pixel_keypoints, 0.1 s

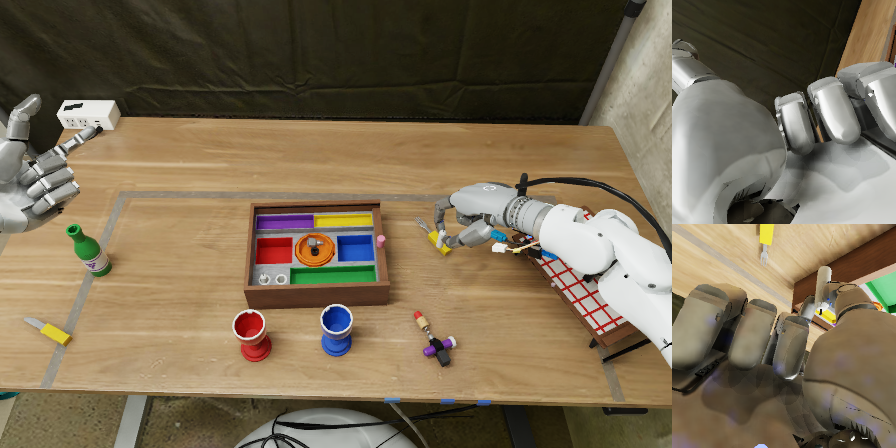R 196 21 902, -26 56 79, 13 83 -54, 9, tips -58 -156 223, -56 -173 224, -31 -147 129, -10 -149 125, 9 -156 118. L -355 -134 655, 75 -66 0, 15 16 98, 95, tips -64 112 217, -67 226 217, -20 150 122, 1 151 118, 20 157 110. Camera 889, 0 -59 -80

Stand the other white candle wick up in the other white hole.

R614456506584510501587523506t500500500i500500500 L170440500264373503204324496t500500500
